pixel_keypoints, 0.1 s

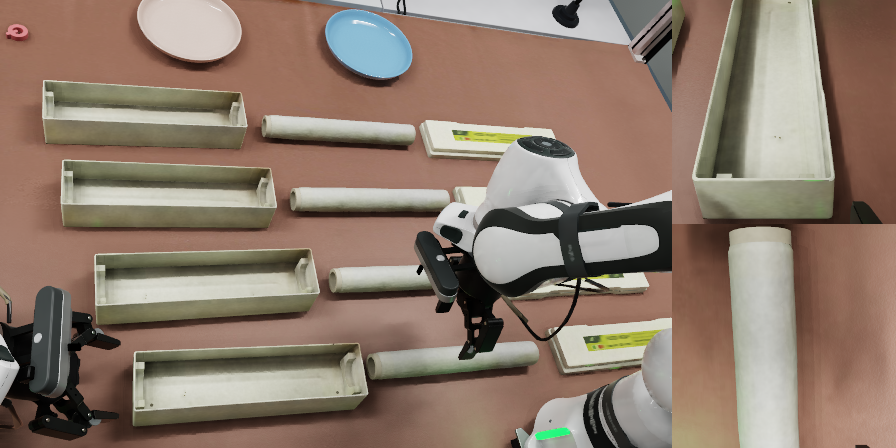R 182 172 974, -21 76 62, -25 -66 71, 88. L -282 200 800, 54 34 77, 14 86 -48, 89. Camera 892, 32 -51 -80

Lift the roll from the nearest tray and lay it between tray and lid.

R654557465639685467609598470 L185706487270796490272670491
